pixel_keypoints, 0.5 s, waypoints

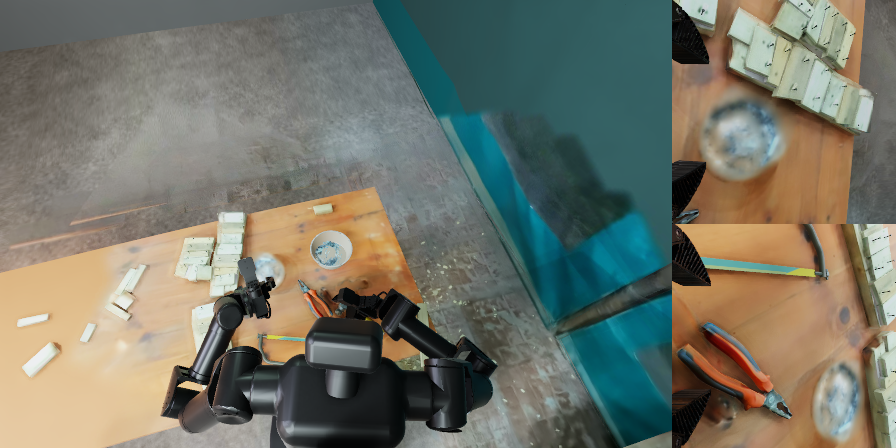R -17 333 1431, -69 25 68, 20 -84 51, 89. L -293 219 1379, -24 -5 97, 93 -30 21, 85. Camera 1473, 2 -53 -85

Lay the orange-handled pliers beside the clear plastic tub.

R501632511474631530493605517 L421602500434582501404599499
